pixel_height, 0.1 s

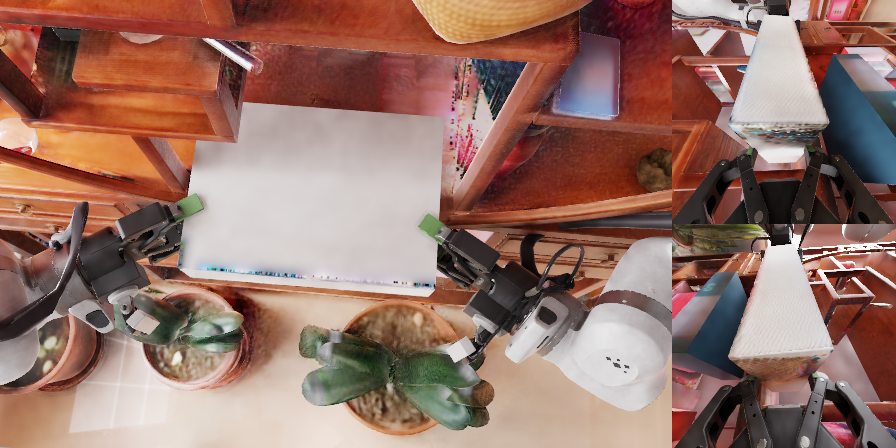R 115 852 226, -80 2 60, -1 -100 2, 72. L -180 851 252, 89 1 46, 0 100 -2, 72. Camera 1291, 0 96 27, 100 0 0

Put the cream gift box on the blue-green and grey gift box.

R424249460502490501460 L198231457501511500461
